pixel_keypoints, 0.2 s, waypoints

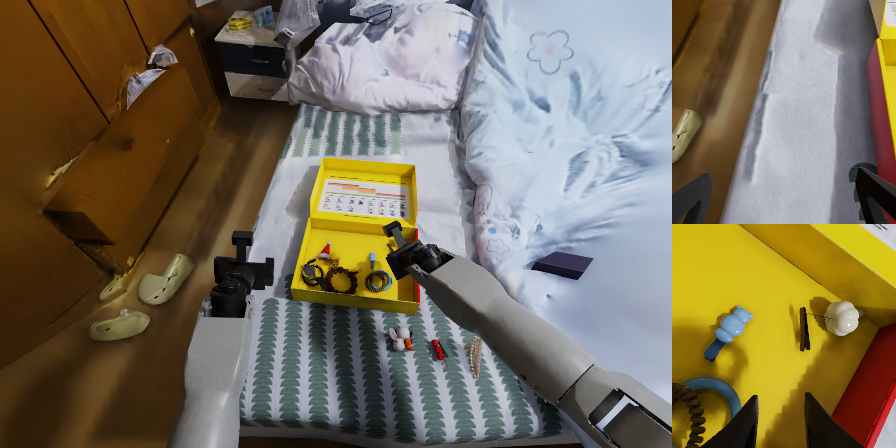R 172 96 934, -15 5 99, 88 -45 16, 28. L -218 94 836, -7 -26 96, 99 6 8, 89. Base. Camera 876, -1 -60 -80

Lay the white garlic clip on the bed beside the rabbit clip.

R575531514554539514566529512 L404586500 B500500500
